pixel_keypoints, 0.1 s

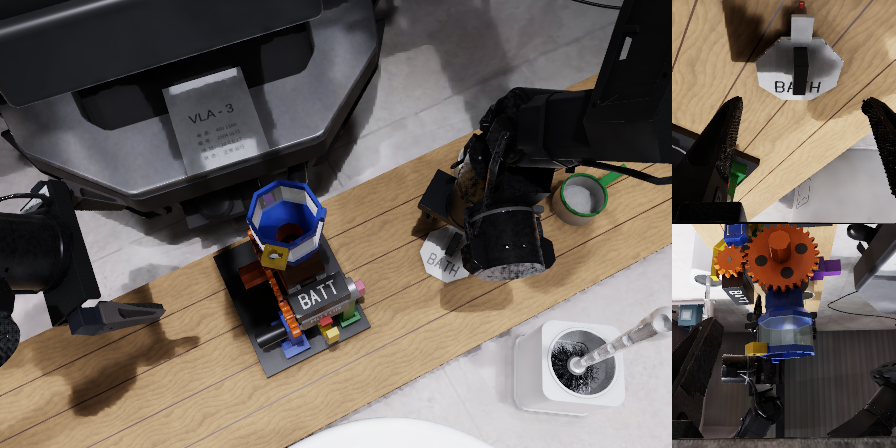R -180 27 560, 57 6 82, -40 -85 34, 100. L 144 8 741, 0 34 94, 87 46 -17, 71. Camera 912, 0 -35 -94

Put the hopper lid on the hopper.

R156541500316643499274457501 L646450502658537501591485501
